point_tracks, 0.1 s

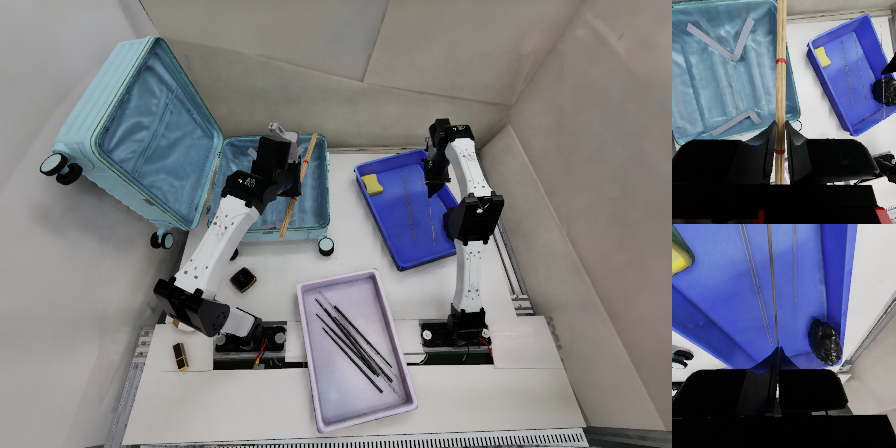R 323 -108 1018, 0 42 91, 100 4 -2, 2. L -111 -108 813, 20 -31 93, 98 10 -18, 14. Camera 946, 0 -52 -86
0: (440.8, 172.6, 0.909)
1: (426.3, 192.5, 1.018)
2: (432.7, 192.8, 1.018)
10: (279.2, 194.3, 0.702)
11: (301.8, 185.2, 0.810)
12: (289.9, 184.3, 0.816)

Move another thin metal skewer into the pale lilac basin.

0: (443.9, 169.7, 0.882)
1: (429.2, 189.1, 0.994)
2: (435.1, 189.2, 0.993)
10: (279.2, 194.2, 0.702)
11: (299.3, 185.1, 0.811)
12: (292.4, 184.5, 0.815)
